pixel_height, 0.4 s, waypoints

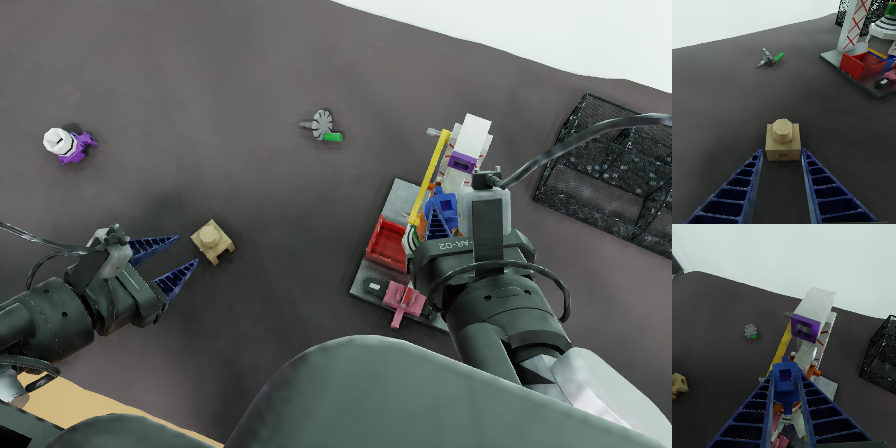R 121 676 250, -15 51 85, 99 3 16, 26. L -200 829 248, 67 43 61, 67 0 -74, 41. Camera 892, 0 95 33, 100 0 0

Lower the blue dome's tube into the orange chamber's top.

R446211214500500500490 L183252064500500500499
